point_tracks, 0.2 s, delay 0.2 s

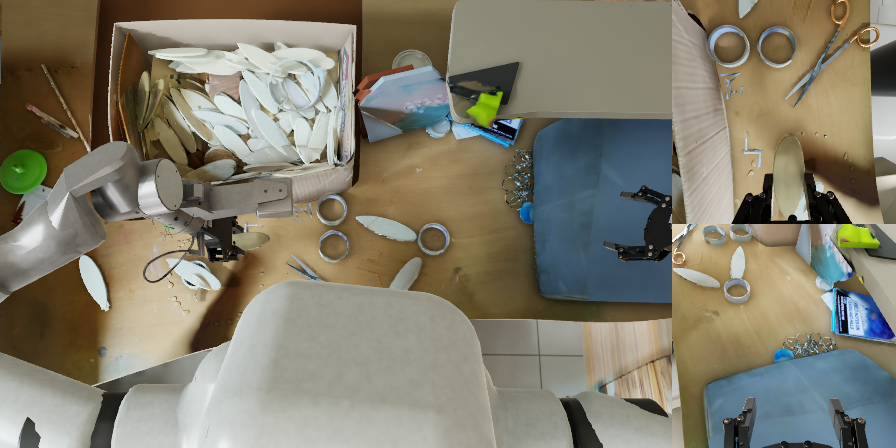R 416 -4 899, -61 -18 77, 34 -94 5, 69. L -150 26 934, 28 28 92, 8 95 -32, 28. Camera 1021, 0 -25 -97
0: (711.0, 237.3, 0.806)
1: (612.4, 250.3, 0.896)
2: (631.6, 192.8, 0.901)
10: (197.6, 218.0, 0.824)
11: (236.9, 256.4, 0.926)
12: (236.0, 226.1, 0.941)

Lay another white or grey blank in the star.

0: (711.1, 237.3, 0.806)
1: (612.4, 250.7, 0.896)
2: (631.8, 192.4, 0.901)
10: (216.2, 215.6, 0.830)
11: (253.2, 245.4, 0.937)
12: (253.6, 232.8, 0.943)
